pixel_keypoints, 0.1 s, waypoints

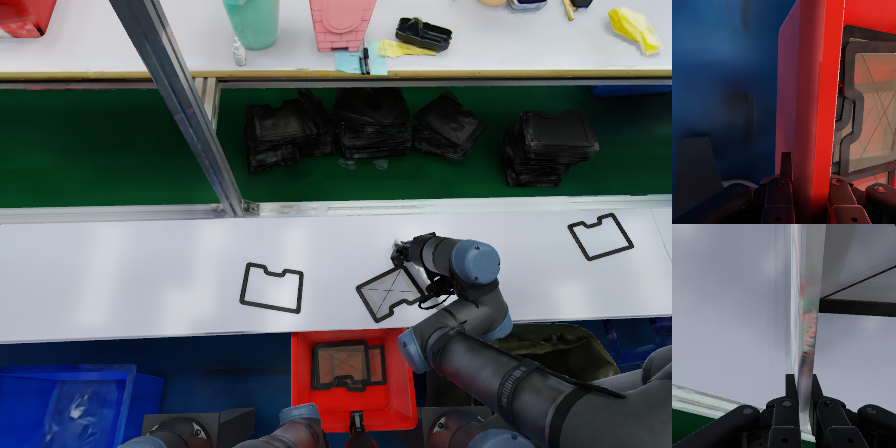R 165 58 945, -28 -3 96, -85 46 -23, 8. L 44 482 913, -7 -4 100, -6 -100 -5, 15. Camera 941, 4 -38 -92

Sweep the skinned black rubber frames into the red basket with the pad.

R578549492558539492552545494 L525839501517785501518797500
